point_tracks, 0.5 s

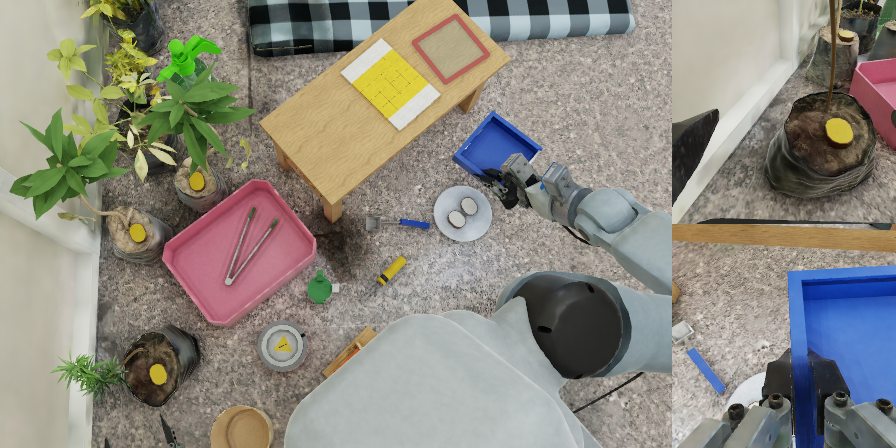R 287 -100 1329, -56 -30 77, 65 -74 19, 9. L -360 359 1177, -40 -77 49, 91 -41 10, 101. Camera 1436, 0 -25 -97
0: (525.4, 189.8, 1.236)
1: (474.4, 179.6, 1.327)
2: (483.4, 169.0, 1.332)
10: (150.9, 491.5, 1.118)
11: (165.3, 411.0, 1.183)
12: (101.3, 440.7, 1.171)

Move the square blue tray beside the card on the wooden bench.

0: (495.3, 191.7, 1.141)
1: (443.0, 179.6, 1.231)
2: (449.4, 171.7, 1.235)
